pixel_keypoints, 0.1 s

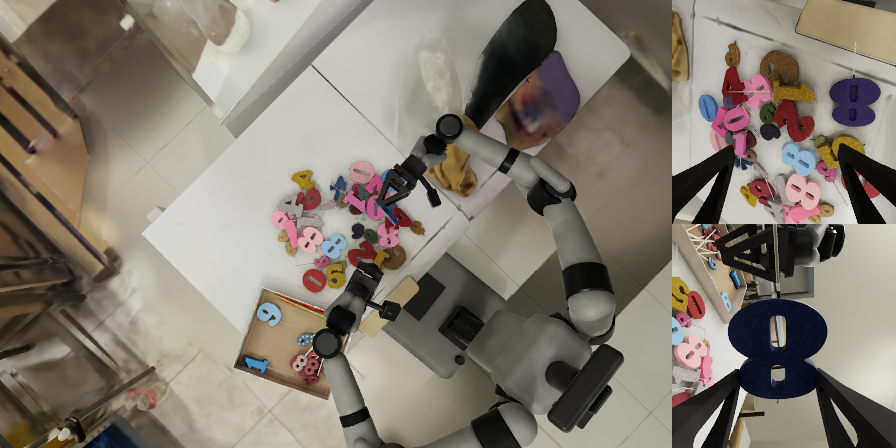R 114 -53 1122, -67 74 4, -14 -6 -99, 62. L 83 146 1191, 32 -26 91, -37 85 37, 84. Camera 1366, 0 -6 -100

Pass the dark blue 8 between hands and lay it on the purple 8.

R574420508542476480542470516 L512606485522597487537548475
